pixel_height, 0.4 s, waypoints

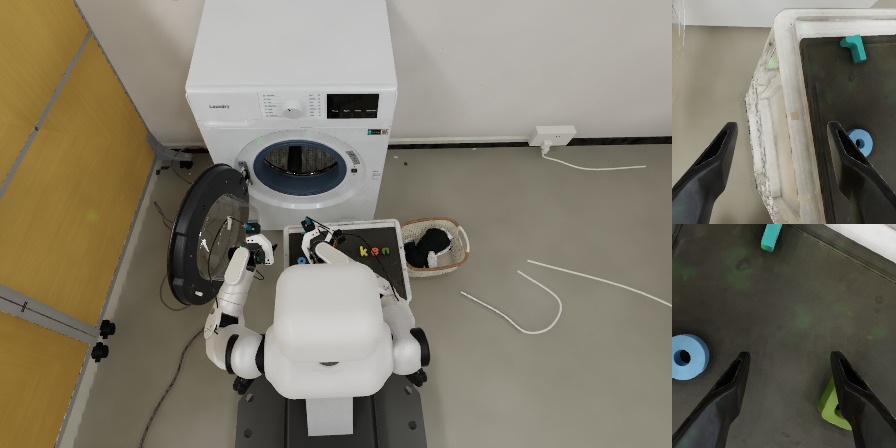R -51 1102 489, -19 89 41, 86 -6 51, 38. L -197 1045 470, 23 73 64, 97 -24 -7, 40. Camera 1608, 1 89 46, 100 -1 0

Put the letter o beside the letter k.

R305255497508447512501 L268246563
